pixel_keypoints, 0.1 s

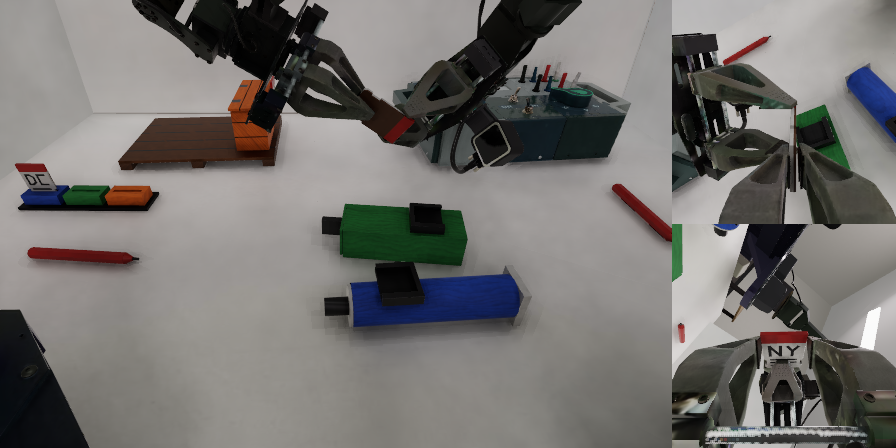R 66 -107 416, -65 47 -59, 46 -38 -81, 39. L 26 -119 403, 87 42 27, -26 83 -49, 3. Camera 324, -1 -80 -60

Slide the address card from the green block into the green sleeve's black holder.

R617303500550367491576327512 L418231500521346490530308509
